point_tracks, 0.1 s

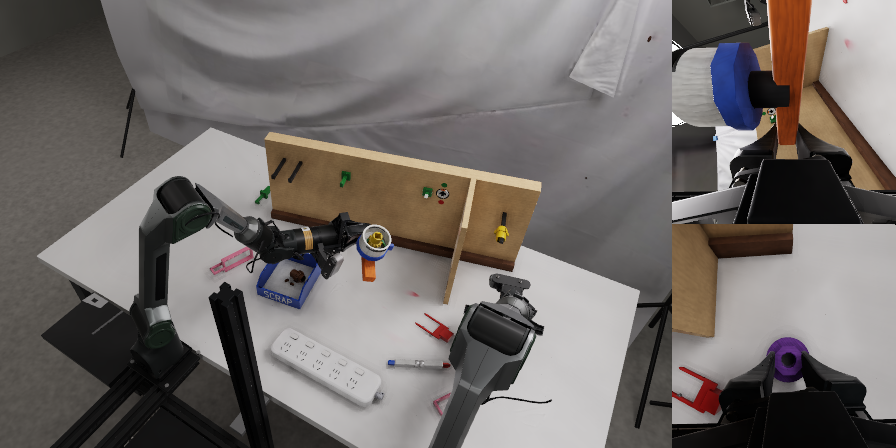R 369 225 1170, 17 30 94, 94 25 -25, 34. L 64 19 1184, 93 -13 34, -22 53 82, 22. Camera 1018, 0 -71 -70
0: (506.2, 316.8, 1.057)
1: (486.9, 320.1, 1.177)
2: (510.9, 327.2, 1.164)
10: (314.5, 239.7, 1.144)
11: (361.6, 237.2, 1.201)
12: (366.6, 227.7, 1.167)

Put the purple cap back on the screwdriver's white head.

0: (509.7, 307.7, 1.035)
1: (497.3, 314.2, 1.150)
2: (506.4, 316.9, 1.146)
10: (314.5, 239.7, 1.144)
11: (362.9, 234.8, 1.192)
12: (365.3, 230.3, 1.176)
